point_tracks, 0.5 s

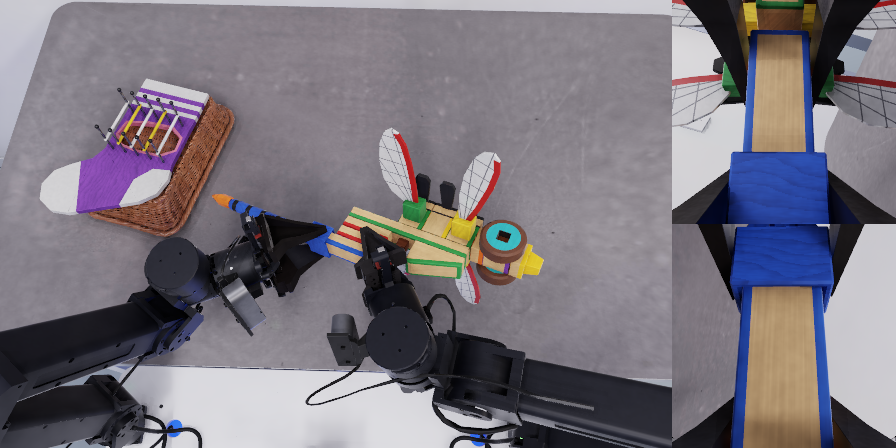R 43 21 644, -28 -75 60, -16 -58 -80, 31. L -19 20 658, 95 -31 3, 16 58 80, 40. Camera 824, 0 -39 -92
0: (403.1, 321.1, 0.572)
1: (371.3, 251.2, 0.665)
2: (366.9, 229.2, 0.624)
10: (234.2, 267.6, 0.654)
11: (325.6, 251.2, 0.682)
12: (317.2, 226.0, 0.634)

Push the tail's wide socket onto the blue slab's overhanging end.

0: (401.7, 321.7, 0.574)
1: (369.5, 248.7, 0.660)
2: (366.4, 233.4, 0.631)
10: (234.5, 267.8, 0.652)
11: (327.2, 254.5, 0.684)
12: (316.9, 223.7, 0.625)
